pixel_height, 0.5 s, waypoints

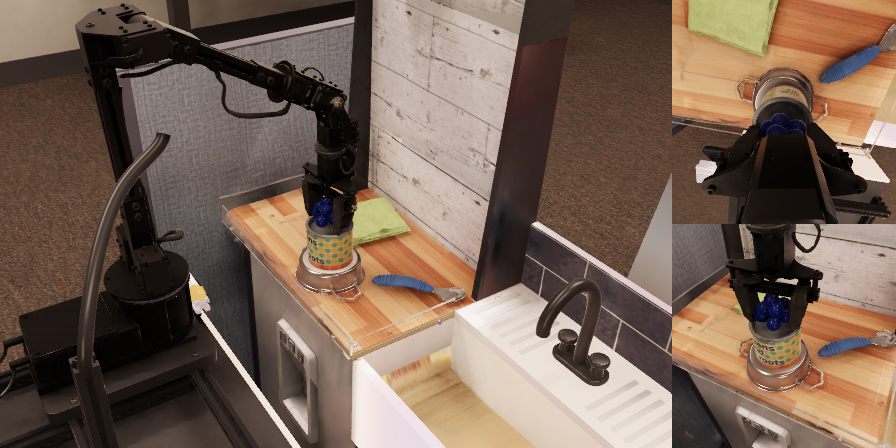R -11 523 844, -3 100 0, 67 2 -75, 44. Camera 630, 0 54 84, 100 0 0

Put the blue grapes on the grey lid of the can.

R329215101500501499456
